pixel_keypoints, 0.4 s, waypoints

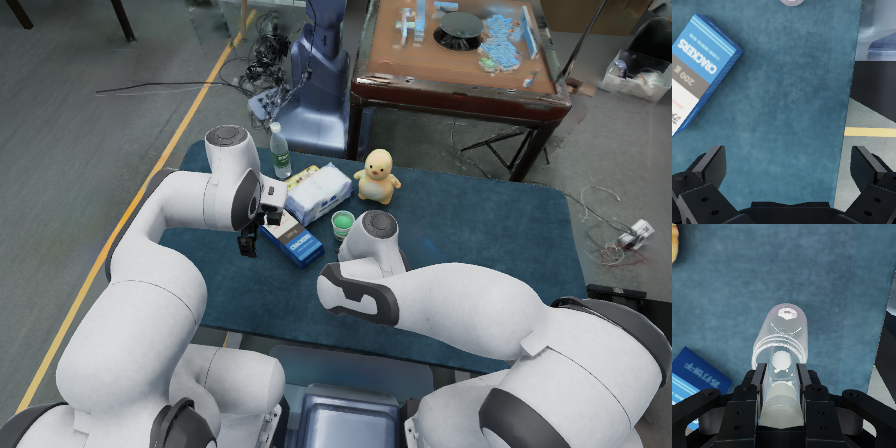R 14 146 1015, -21 45 87, -14 87 -48, 20. L -190 34 918, -2 56 83, -9 82 -56, 85. Camera 1098, 3 -56 -83

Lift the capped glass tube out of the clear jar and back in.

R516558499507562508503605489
